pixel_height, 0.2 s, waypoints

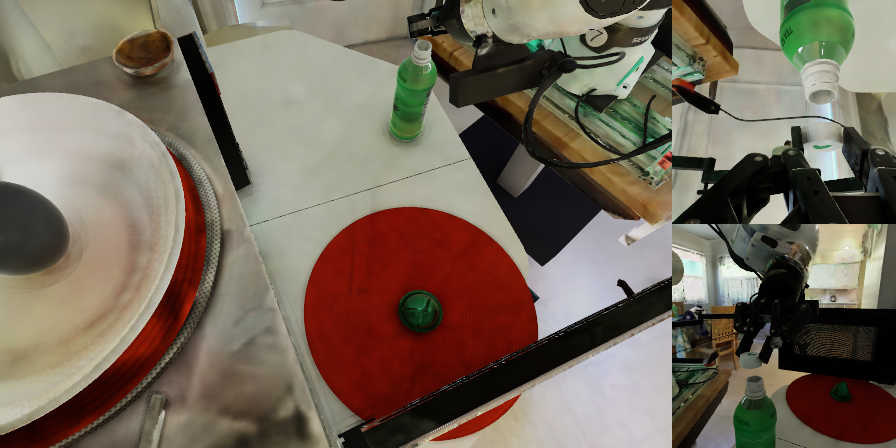R 138 450 539, -22 71 66, -95 0 -32, 30. Camera 696, 0 90 43, 100 0 0

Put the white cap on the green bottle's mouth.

R429030237500500500470
